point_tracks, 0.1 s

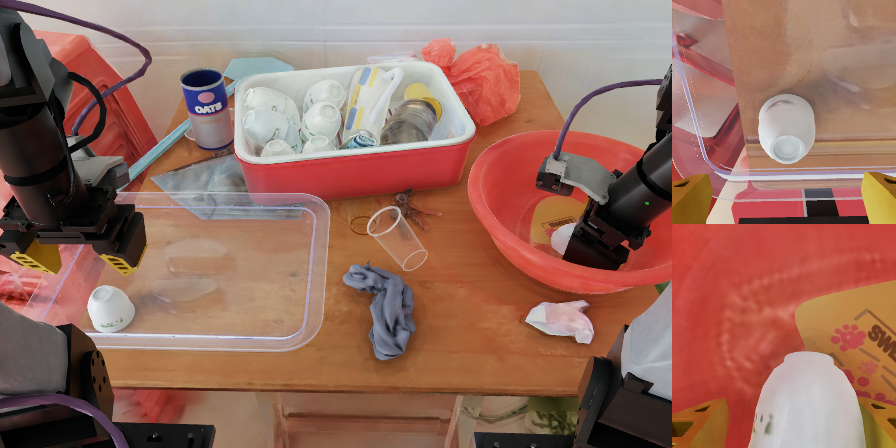R 298 26 634, -28 54 79, 53 -60 60, 57. L -266 42 557, 3 72 70, 100 1 -5, 72. Camera 499, -2 -72 -69
0: (652.1, 186.5, 0.539)
1: (569.2, 265.1, 0.611)
2: (585.0, 226.3, 0.657)
10: (42.8, 176.2, 0.473)
11: (131.3, 263.6, 0.554)
12: (48.9, 262.2, 0.559)

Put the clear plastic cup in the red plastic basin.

0: (659.4, 170.7, 0.522)
1: (572.0, 252.7, 0.594)
2: (590.3, 214.7, 0.640)
10: (42.7, 176.9, 0.472)
11: (131.5, 265.0, 0.552)
12: (49.0, 264.1, 0.557)
